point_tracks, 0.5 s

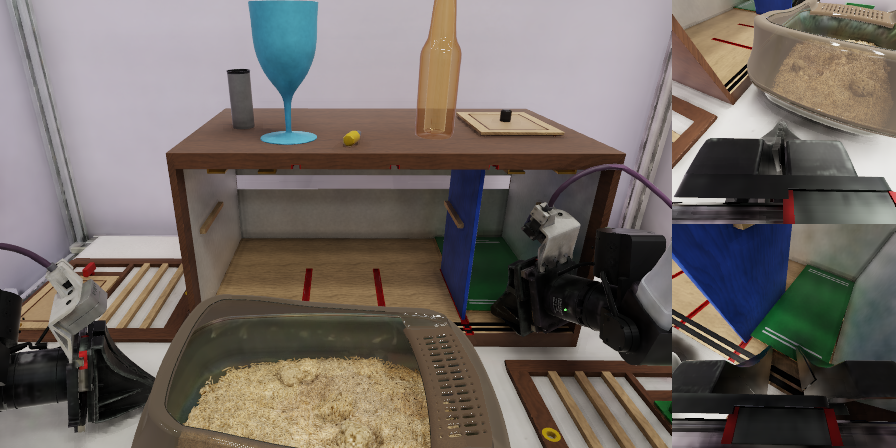R 259 115 685, -42 -11 90, 88 -27 38, 39. L -216 196 552, 90 0 43, 40 36 -84, 0. Camera 425, 0 -92 -40
0: (581.6, 326.1, 0.577)
1: (494.2, 307.5, 0.674)
2: (523.2, 294.3, 0.696)
10: (39.3, 403.9, 0.500)
11: (157.6, 392.7, 0.543)
12: (156.4, 381.7, 0.560)

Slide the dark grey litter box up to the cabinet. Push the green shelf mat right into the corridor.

0: (582.0, 327.7, 0.578)
1: (495.8, 309.8, 0.677)
2: (525.0, 296.9, 0.698)
10: (38.9, 402.3, 0.501)
11: (157.1, 391.3, 0.544)
12: (155.9, 380.3, 0.561)
